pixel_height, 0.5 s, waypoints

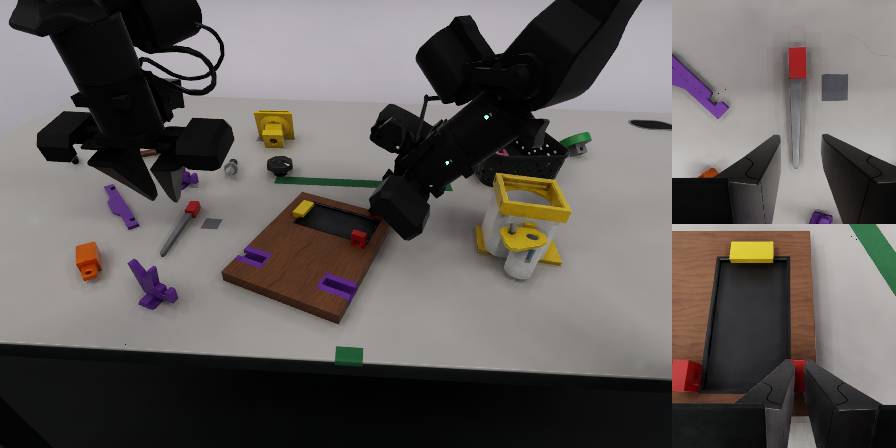R 63 269 399, -56 78 26, 41 -1 91, 9. L -203 233 369, 2 99 17, 100 0 -9, 27. Camera 301, 1 60 80, 100 -2 0

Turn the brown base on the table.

R387214031500519500491 L162193068500500500499
